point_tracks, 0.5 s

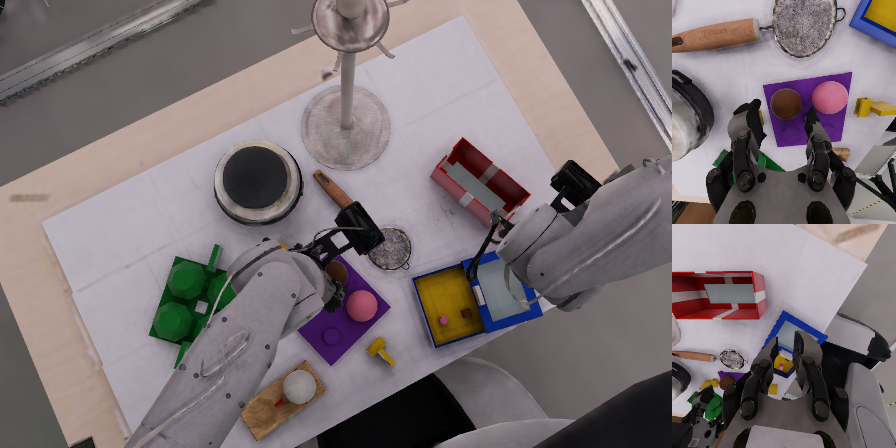R 271 38 927, 16 0 99, 74 66 -12, 20. L -13 78 982, 24 0 97, 60 79 -14, 56. Camera 1024, 0 -18 -98
0: (537.0, 254.5, 0.809)
1: (514.4, 241.1, 0.930)
2: (536.0, 259.7, 0.925)
10: (305.3, 282.4, 0.866)
11: (342.7, 295.6, 0.977)
12: (312.8, 255.2, 0.988)

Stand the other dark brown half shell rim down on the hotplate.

0: (537.0, 254.5, 0.809)
1: (514.4, 241.1, 0.930)
2: (535.9, 259.6, 0.925)
10: (309.7, 282.6, 0.888)
11: (344.8, 294.5, 0.999)
12: (317.2, 257.4, 1.009)
